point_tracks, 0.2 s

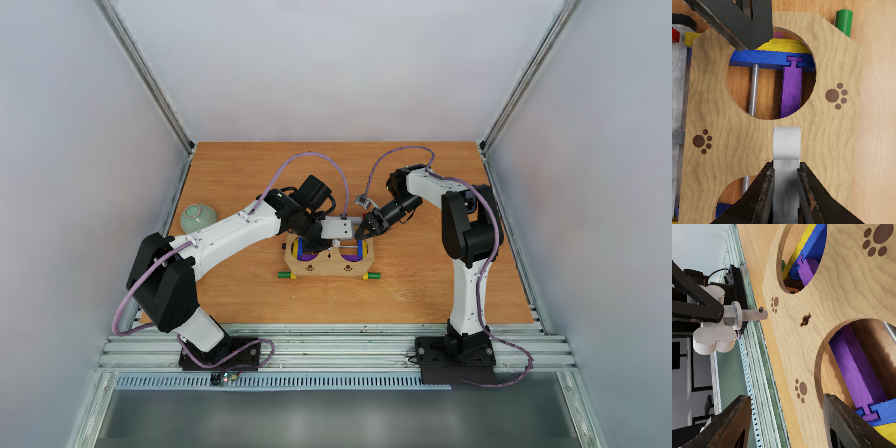R 67 35 844, -79 59 17, 26 6 96, 39. L -19 51 804, 42 37 83, 6 90 -44, 11. Camera 858, 0 -51 -86
0: (394.4, 211.1, 0.823)
1: (357.5, 236.1, 0.816)
2: (361.3, 236.5, 0.872)
10: (306.6, 226.6, 0.705)
11: (329.3, 248.2, 0.797)
12: (328.7, 237.5, 0.811)

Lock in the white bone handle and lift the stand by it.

0: (394.3, 211.2, 0.824)
1: (357.5, 236.0, 0.816)
2: (361.2, 236.6, 0.872)
10: (306.0, 226.2, 0.716)
11: (331.0, 248.8, 0.802)
12: (331.1, 242.2, 0.812)
